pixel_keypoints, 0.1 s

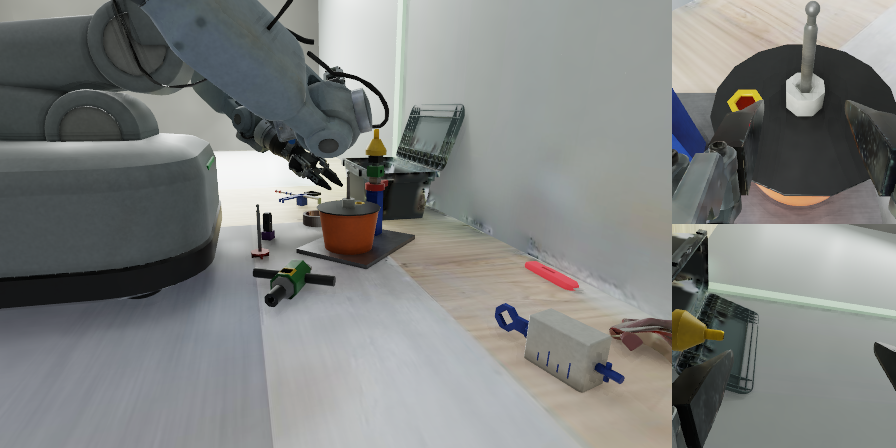R 16 -249 826, 10 -37 92, -24 -91 -34, 83. L -6 -92 960, 72 61 -33, -56 23 -79, 46. Camera 331, 0 -96 -27

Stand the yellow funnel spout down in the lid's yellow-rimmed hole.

R516329497533355495510279498 L457369503487411510501407520
